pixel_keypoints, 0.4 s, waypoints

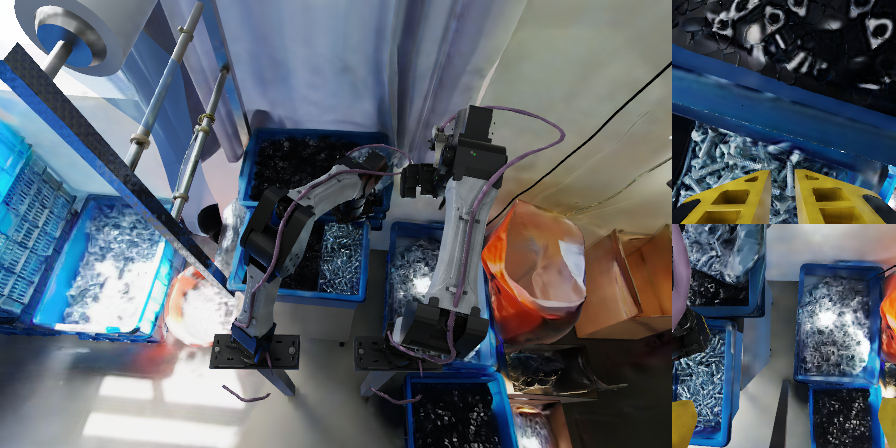R 204 -74 768, -1 6 100, 100 4 1, 94. L 32 -15 996, -6 34 94, 96 -23 15, 12. Camera 926, 1 -50 -87

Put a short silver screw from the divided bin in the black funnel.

R616432500 L519472512518497510509499511
